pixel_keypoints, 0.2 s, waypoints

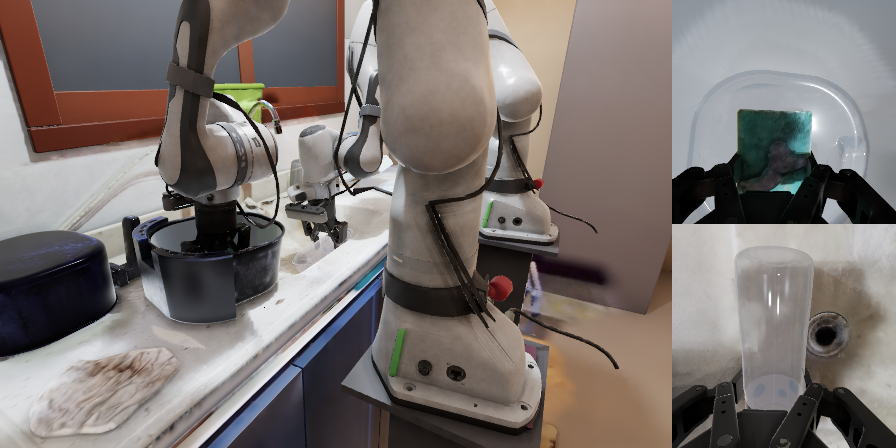R -26 73 1102, 9 89 45, -86 -16 48, 65. L -237 107 764, -8 90 42, 63 -28 72, 70. Camera 384, -1 -94 -35

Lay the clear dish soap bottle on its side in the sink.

R486485502498541512484537495 L383502512396573493375586531
